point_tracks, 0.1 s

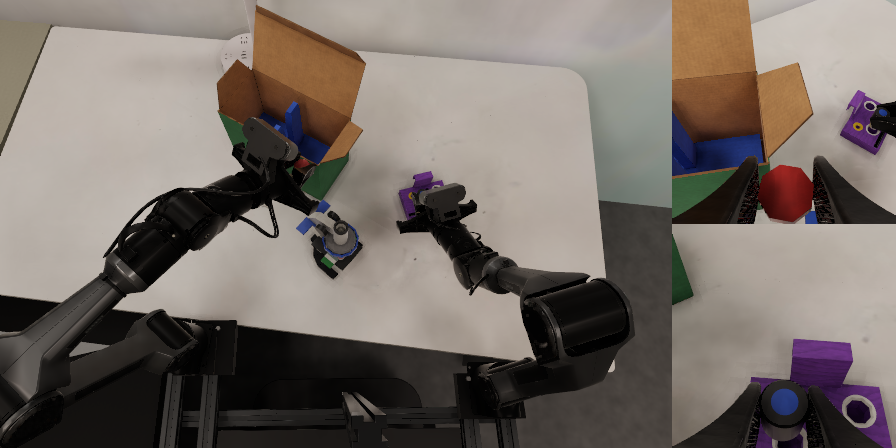R 183 -58 881, -26 -60 76, 96 -26 12, 23. L -56 -99 689, 55 -39 74, 76 60 -25, 27. Camera 878, 0 -34 -94
0: (448.5, 231.6, 0.790)
1: (412.8, 199.4, 0.878)
2: (431.9, 194.2, 0.883)
10: (251.5, 188.0, 0.601)
11: (312.7, 172.6, 0.683)
12: (291.7, 156.4, 0.695)

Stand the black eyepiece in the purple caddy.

0: (448.8, 232.9, 0.792)
1: (418.7, 199.1, 0.882)
2: (427.5, 196.8, 0.884)
10: (264.9, 202.8, 0.592)
11: (324.0, 186.9, 0.675)
12: (315.9, 179.1, 0.681)
